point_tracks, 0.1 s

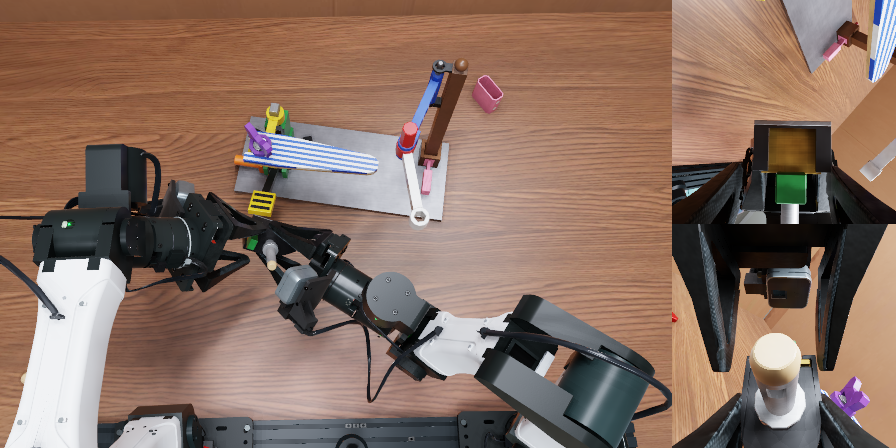R -85 23 755, -85 -52 11, 44 -80 -40, 40. L -114 24 731, 69 3 72, 45 -80 -40, 47. Camera 912, 0 -33 -95
0: (348.9, 289.7, 0.742)
1: (263.0, 259.1, 0.767)
2: (280.7, 223.3, 0.743)
10: (161.1, 242.1, 0.644)
11: (257.1, 221.7, 0.717)
12: (236.9, 262.8, 0.744)

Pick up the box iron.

0: (349.0, 290.2, 0.742)
1: (269.8, 246.8, 0.761)
2: (275.9, 234.9, 0.753)
10: (158.8, 238.2, 0.636)
11: (256.0, 216.8, 0.709)
12: (235.2, 258.2, 0.737)
